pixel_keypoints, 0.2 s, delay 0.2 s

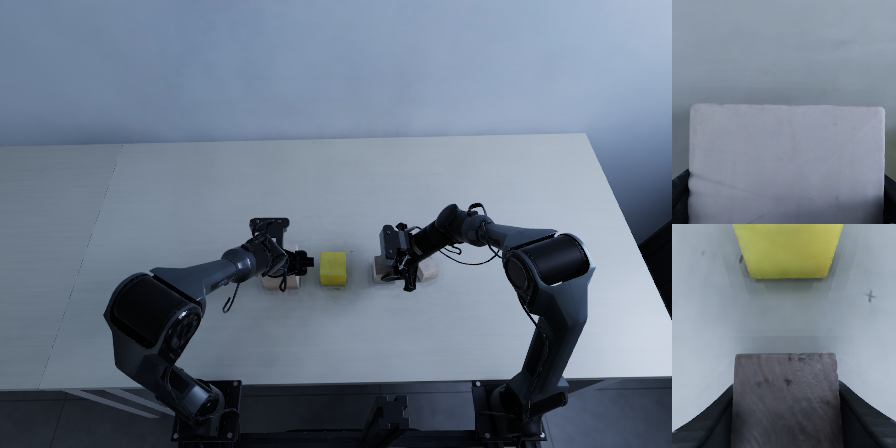R 117 103 963, -54 47 70, -2 -83 55, 49. L -129 95 950, 0 19 98, 100 -1 1, 79. Camera 911, -2 -53 -85

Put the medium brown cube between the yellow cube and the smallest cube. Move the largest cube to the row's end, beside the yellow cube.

R584533503551592496547539509 L437553501470561501420561501
